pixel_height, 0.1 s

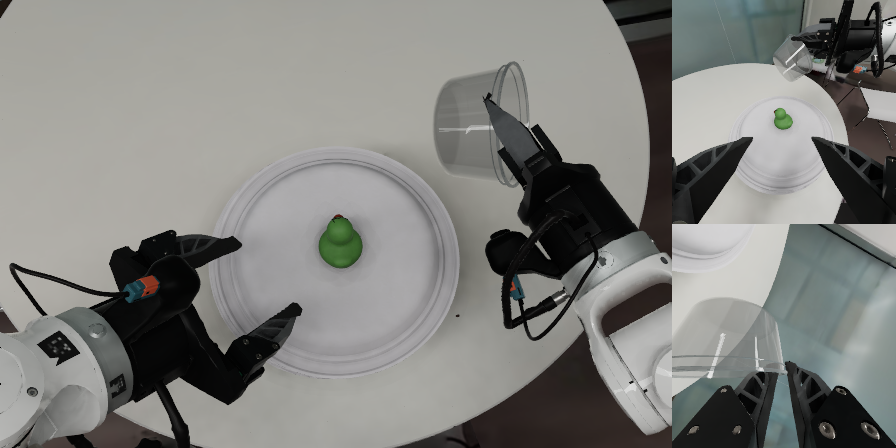R 143 512 319, -42 7 90, -45 -88 -14, 4. L -66 549 169, 57 61 55, 70 0 -72, 70. Camera 750, 0 93 37, 100 0 0

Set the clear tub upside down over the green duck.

R496104241479504548496 L261278201500500500499
